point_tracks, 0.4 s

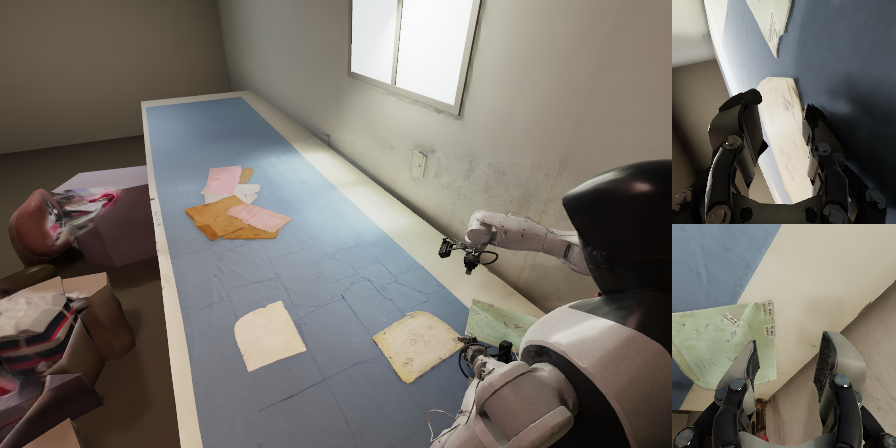R 529 173 1385, 11 67 73, 41 -70 58, 50. L 464 432 1258, -2 -12 99, 1 99 12, 32. Camera 1077, 0 -83 -55
0: (475.0, 249.0, 1.297)
1: (467.8, 274.7, 1.364)
2: (471.1, 261.0, 1.406)
10: (479.2, 360.8, 1.139)
11: (464.7, 350.9, 1.261)
12: (465.2, 337.0, 1.255)

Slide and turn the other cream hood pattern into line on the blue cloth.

0: (475.0, 249.0, 1.297)
1: (467.8, 274.8, 1.365)
2: (471.1, 261.0, 1.405)
10: (477.5, 358.3, 1.148)
11: (462.2, 348.9, 1.270)
12: (462.4, 334.8, 1.264)
